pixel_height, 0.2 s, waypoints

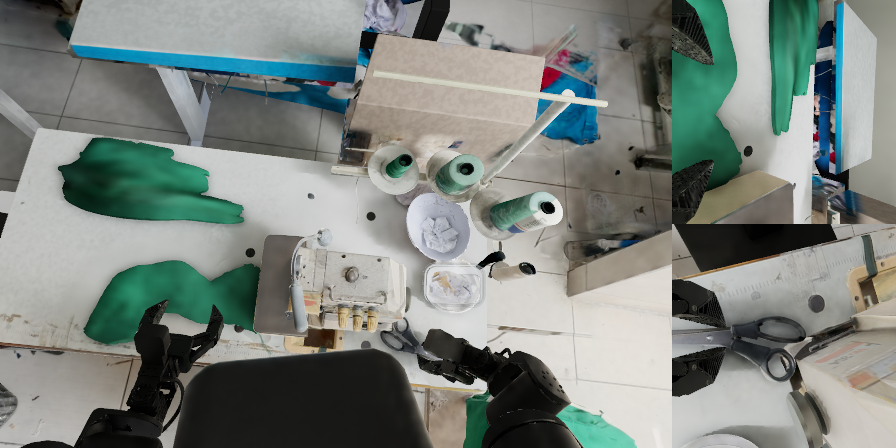R 293 1066 10, -31 94 14, 43 1 90, 24. L -232 962 120, 9 58 81, 100 -2 -10, 95. Camera 1080, 7 95 29, 100 -8 0

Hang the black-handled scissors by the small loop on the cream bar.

R424352017500500500476
